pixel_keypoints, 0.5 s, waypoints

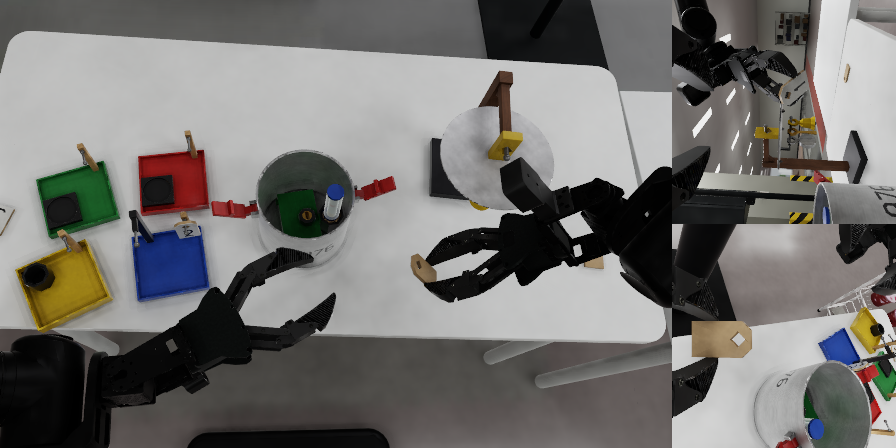R 141 73 815, -76 32 56, 14 -76 63, 35. L -20 69 710, 84 -42 34, -52 -81 27, 49. Camera 962, 8 -36 -93

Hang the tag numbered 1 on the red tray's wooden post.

R625499471551571456546552425 L400649500470545501499617499
